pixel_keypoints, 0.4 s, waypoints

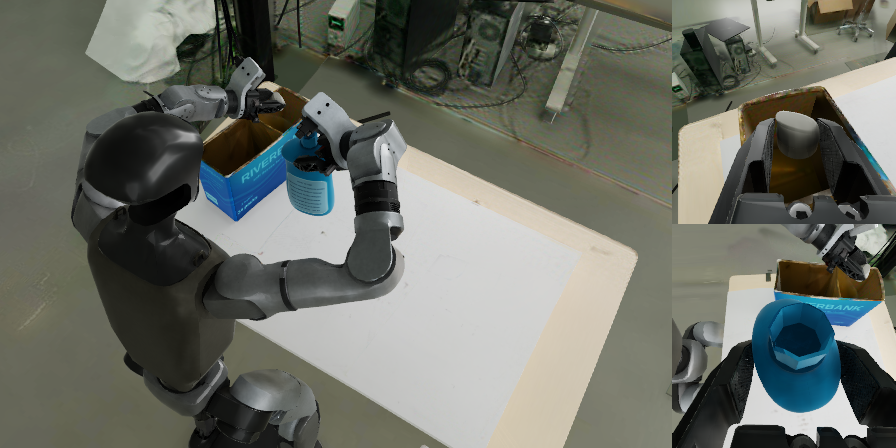R -44 -116 998, -63 -2 78, 59 -66 46, 56. L -121 -257 1263, 75 -16 64, 55 69 -47, 31. Camera 1083, 0 -57 -82

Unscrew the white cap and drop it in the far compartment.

R521385499466403507480382490 L392314497444314503440305491
